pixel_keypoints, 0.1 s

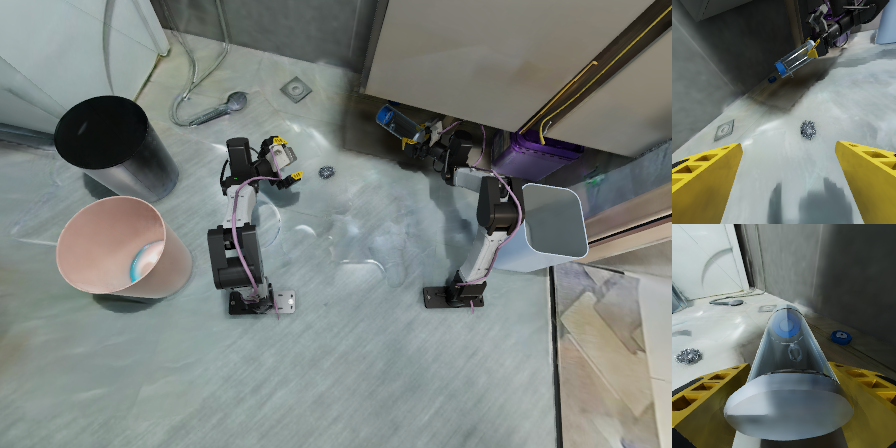R 268 -315 1125, -70 -61 37, 71 -63 32, 74. L -137 -199 973, 70 -40 59, 47 88 5, 93. Camera 1045, 10 -34 -93

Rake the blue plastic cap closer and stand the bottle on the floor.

R606386506578356518595346506 L416430483458434493434390508
